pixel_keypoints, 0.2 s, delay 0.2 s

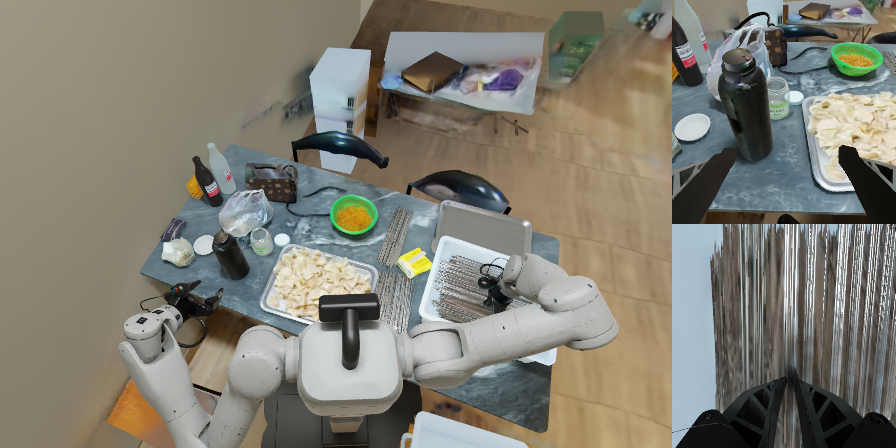R 500 268 1207, -7 52 85, 38 -77 51, 11. L -381 188 1088, 29 -32 90, 94 26 -21, 82. Camera 1287, -1 -55 -84

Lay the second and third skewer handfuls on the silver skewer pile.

R668595481651619485652611480
